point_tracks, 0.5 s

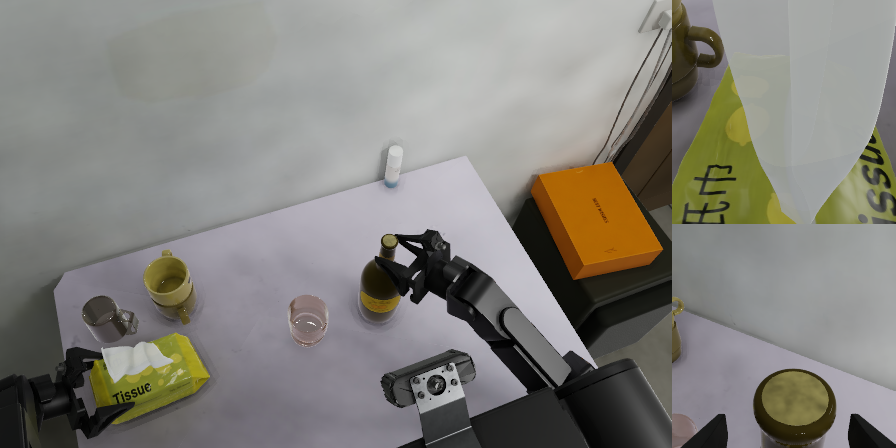R 95 46 1092, -76 -42 50, 63 -65 42, 54. L -392 284 1127, 77 -12 63, 51 71 -48, 100. Camera 1188, 2 -54 -84
0: (449.0, 282.6, 1.032)
1: (377.6, 264.9, 1.076)
2: (403.1, 236.5, 1.107)
10: (47.1, 402.1, 1.052)
11: (129.4, 410.4, 1.098)
12: (106.6, 354.7, 1.156)

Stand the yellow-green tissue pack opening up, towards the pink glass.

0: (455.0, 288.7, 1.035)
1: (375.9, 281.9, 1.074)
2: (416.6, 236.5, 1.126)
10: (43.5, 419.0, 1.052)
11: (126.6, 421.1, 1.103)
12: (99.3, 368.0, 1.158)
